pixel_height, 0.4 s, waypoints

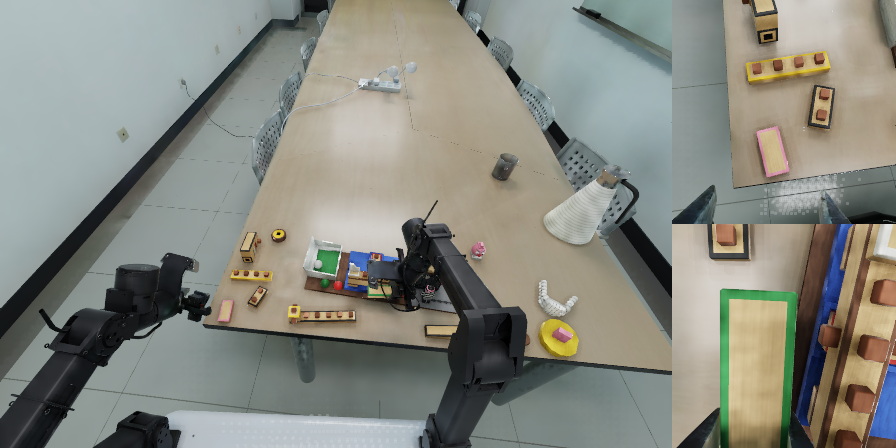R 167 712 406, -25 97 3, 3 -2 100, 31. L -313 618 338, 18 73 66, 96 0 -27, 50. Camera 820, 1 74 67, 100 -2 0

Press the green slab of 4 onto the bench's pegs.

R386265144498514500469 L196294202500500500502
